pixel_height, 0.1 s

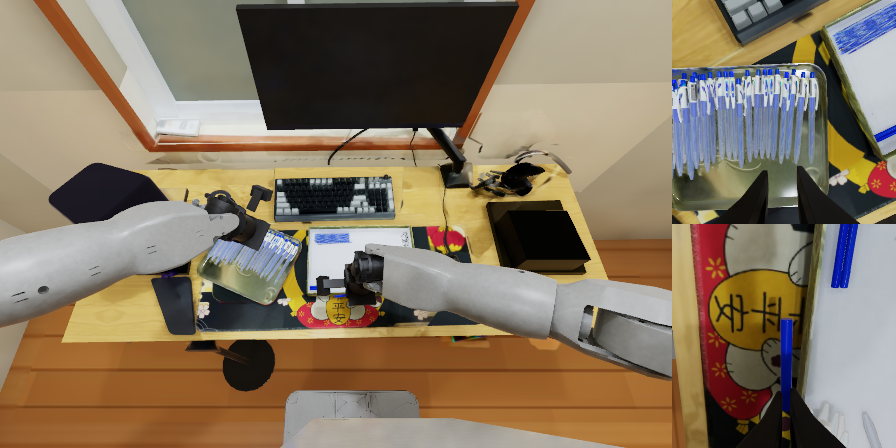R 46 856 242, -13 99 0, -9 -1 100, 5. L -192 738 355, 13 95 27, 91 -1 -42, 18. Base. Head 0 63. Camera 925, 0 89 46, 100 0 0

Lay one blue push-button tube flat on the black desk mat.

R363301068500502500495 L258236187500500500501 B500500500 E500501
